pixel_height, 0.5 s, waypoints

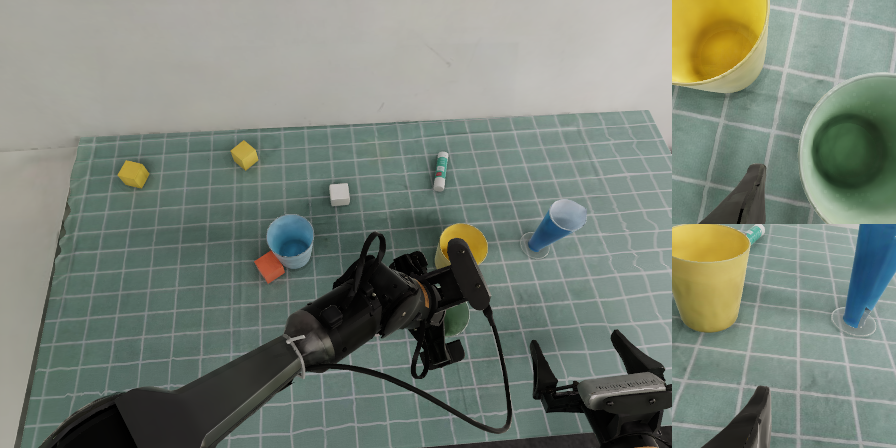R 333 594 101, -3 37 93, 98 -15 10, 100. L 143 599 150, 45 88 13, 28 0 -96, 100. Camera 694, 0 90 44, 100 0 0

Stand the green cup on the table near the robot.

L441315064501500499501
